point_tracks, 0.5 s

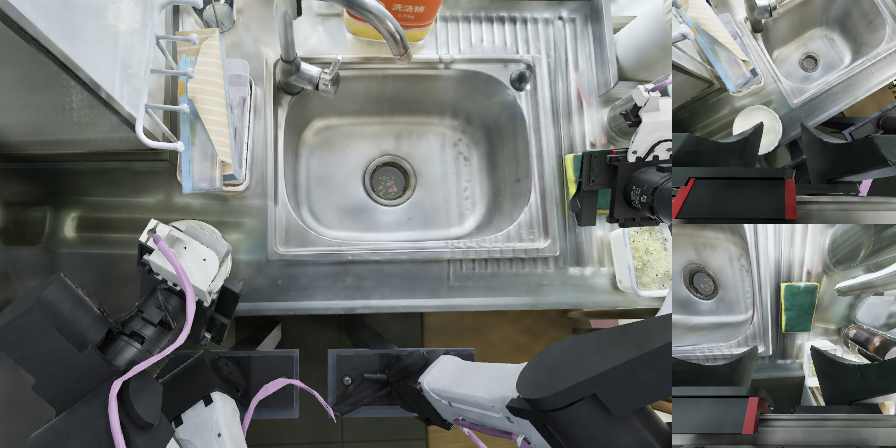R 389 -34 638, 3 -28 96, 100 -7 -5, 84. L -146 56 533, 36 -59 72, 87 50 -3, 59. Camera 698, 5 -13 -99
0: (660.0, 224.0, 0.523)
1: (567.6, 203.1, 0.641)
2: (641.2, 198.1, 0.636)
10: (149.5, 349.1, 0.447)
11: (243.6, 286.6, 0.532)
12: (187.4, 254.1, 0.534)

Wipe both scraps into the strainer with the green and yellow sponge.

0: (677.5, 224.1, 0.490)
1: (580.8, 198.8, 0.609)
2: (661.0, 193.0, 0.597)
10: (149.4, 349.1, 0.447)
11: (243.6, 286.7, 0.532)
12: (187.2, 254.0, 0.534)
